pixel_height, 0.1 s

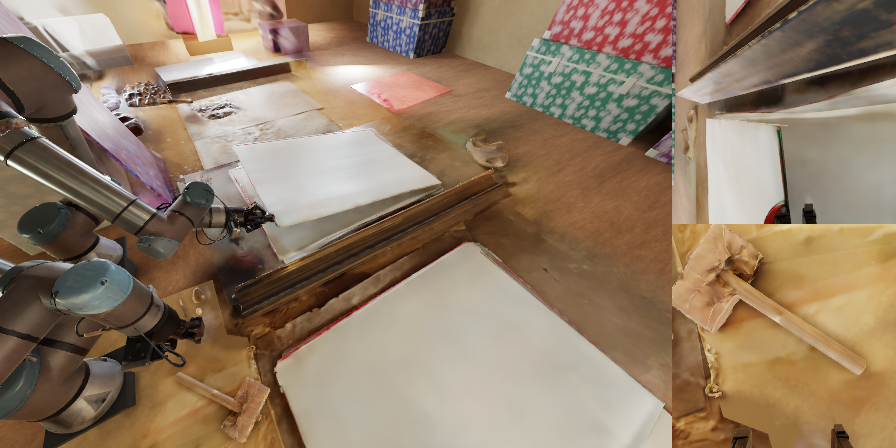R -365 639 166, 0 100 0, -97 0 -22, 50. L -245 686 615, 76 49 42, -43 87 -24, 10. Camera 845, 1 76 65, 100 -1 0

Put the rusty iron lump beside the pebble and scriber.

R186341206500500500499 L271223134500500500490
